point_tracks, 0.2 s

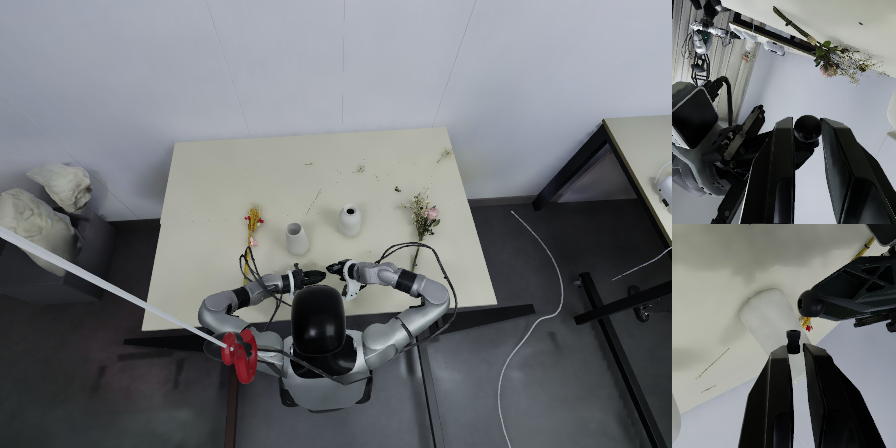R -19 137 1081, -67 1 74, -73 15 -67, 6. L -46 166 1094, 94 -12 32, -32 -64 70, 14. Camera 1160, 0 -46 -89
0: (357.2, 270.8, 0.993)
1: (333.0, 266.3, 1.090)
2: (326.9, 268.2, 1.073)
10: (284.8, 282.3, 1.056)
11: (320.1, 271.8, 1.106)
12: (323.2, 279.8, 1.082)

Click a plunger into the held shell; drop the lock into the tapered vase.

0: (355.7, 273.5, 0.994)
1: (329.8, 266.6, 1.086)
2: (325.2, 268.0, 1.072)
10: (284.8, 282.3, 1.056)
11: (320.8, 273.5, 1.101)
12: (322.6, 278.1, 1.087)
